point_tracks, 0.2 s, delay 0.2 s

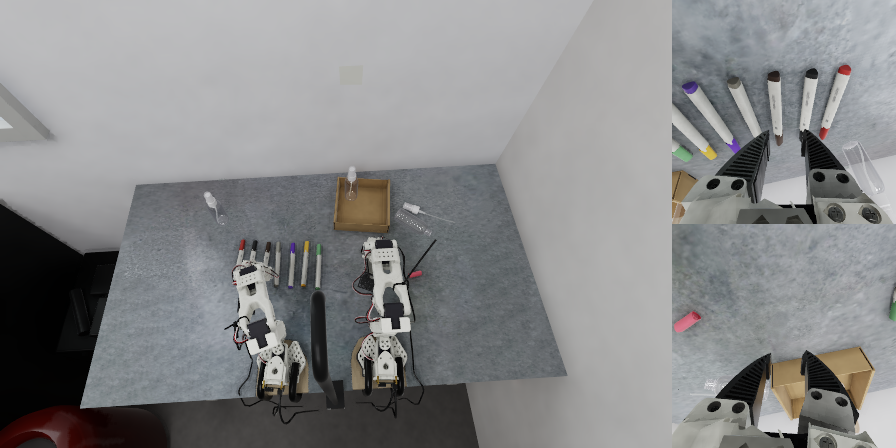R 88 74 873, 0 20 98, -94 -32 6, 24. L -195 116 881, -10 10 99, -99 -14 -8, 24. Camera 891, -2 -48 -88
0: (377.6, 247.5, 0.756)
1: (380.4, 257.3, 0.872)
2: (363.4, 251.4, 0.875)
10: (250.1, 272.7, 0.762)
11: (247.9, 269.9, 0.879)
12: (265.8, 272.2, 0.882)

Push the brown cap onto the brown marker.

0: (377.6, 247.5, 0.756)
1: (380.3, 257.3, 0.872)
2: (363.4, 251.5, 0.875)
10: (251.5, 272.9, 0.762)
11: (249.3, 270.2, 0.879)
12: (267.3, 272.6, 0.883)
